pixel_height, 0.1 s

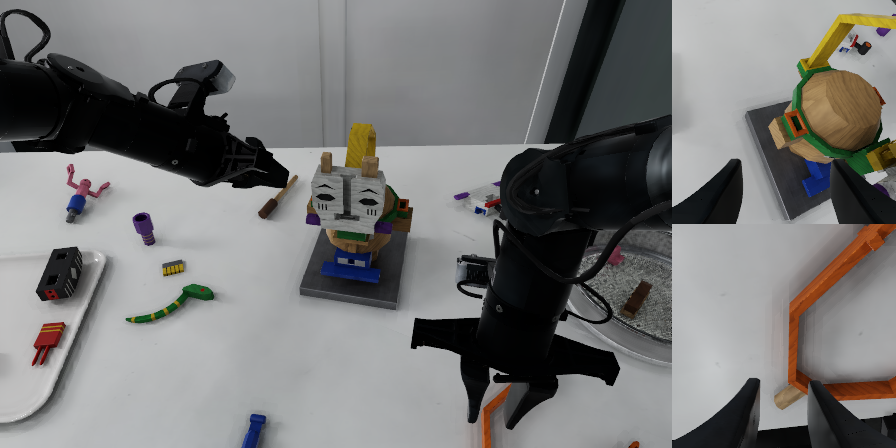R 140 405 215, -6 97 -23, 97 0 -24, 24. L -91 307 455, 62 65 45, 76 -32 -57, 49. Camera 470, -1 65 76, 100 1 0

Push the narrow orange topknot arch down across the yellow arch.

R496410060500497498499 L259166177501499499501
